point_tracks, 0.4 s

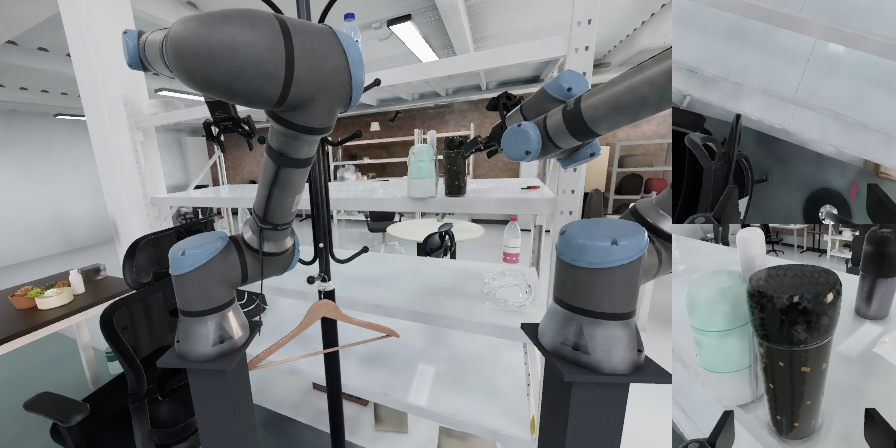R 420 -203 934, -22 27 94, 96 -10 26, 88. L -304 -226 961, 12 75 65, 99 -5 -13, 87. Camera 588, -7 -97 -21
0: (504.0, 135.4, 0.822)
1: (459.7, 157.8, 0.921)
2: (489.9, 156.1, 0.948)
10: (224.4, 113.5, 0.884)
11: (254.7, 150.0, 0.954)
12: (221.9, 152.8, 0.968)

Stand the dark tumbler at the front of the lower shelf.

0: (505.0, 140.5, 0.829)
1: (460.0, 160.4, 0.926)
2: (488.9, 158.2, 0.957)
